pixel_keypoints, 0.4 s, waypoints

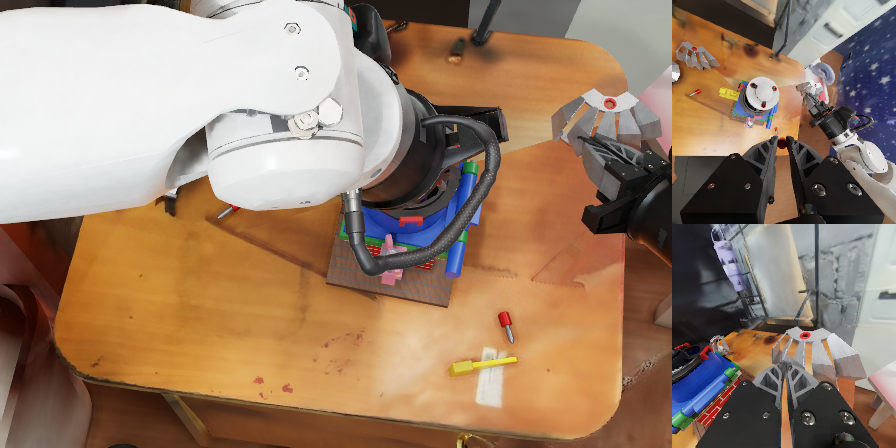R 239 -67 891, -47 -58 67, 88 -26 40, 1. L 68 -35 680, 40 9 91, 91 -17 -38, 11. Camera 924, 0 -39 -92

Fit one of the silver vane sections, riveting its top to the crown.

R838533482740421482754414481 L547348488610396497583404490
